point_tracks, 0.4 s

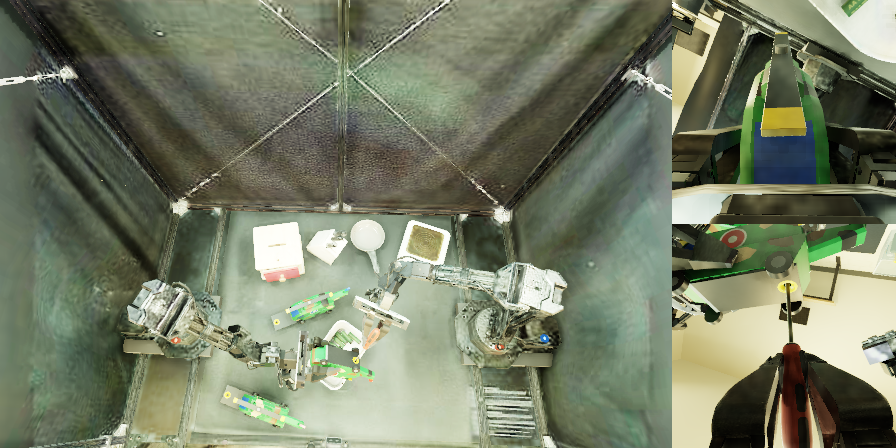R 82 307 979, -41 91 -2, 91 41 7, 13. L 2 365 1015, 99 9 7, 0 -62 78, 52. Camera 1244, 0 -43 -90
0: (386.7, 300.3, 0.982)
1: (362.1, 340.3, 0.978)
2: (373.5, 345.3, 0.980)
10: (291.9, 356.9, 1.007)
11: (336.7, 348.2, 1.043)
12: (336.6, 372.6, 0.987)

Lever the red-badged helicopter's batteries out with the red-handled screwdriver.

0: (377.6, 296.9, 0.974)
1: (364.0, 341.8, 0.974)
2: (370.9, 342.4, 0.981)
10: (291.9, 356.8, 1.007)
11: (336.7, 354.7, 1.028)
12: (336.7, 365.1, 1.004)
